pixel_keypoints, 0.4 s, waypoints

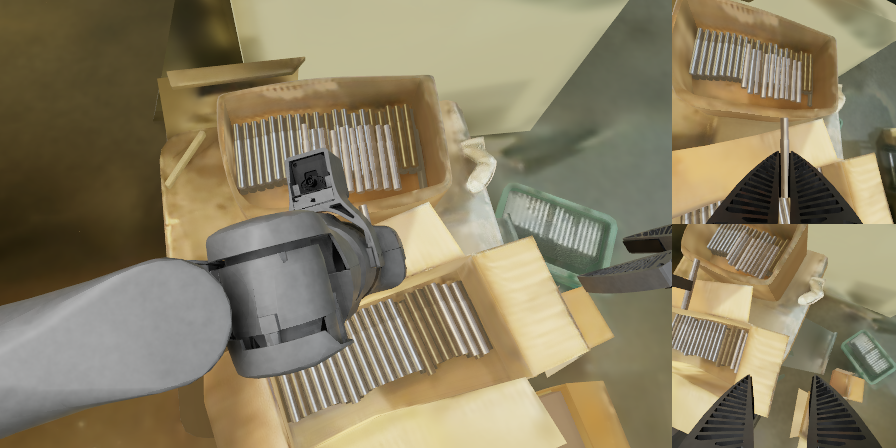R 306 42 615, -32 19 93, 79 -49 37, 71. L 40 29 647, 22 -2 98, 94 -25 -22, 10. Base. Camera 1508, 3 -32 -95

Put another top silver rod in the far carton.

R870532500750592498802525501 L445397569477396561457399556 B500500500
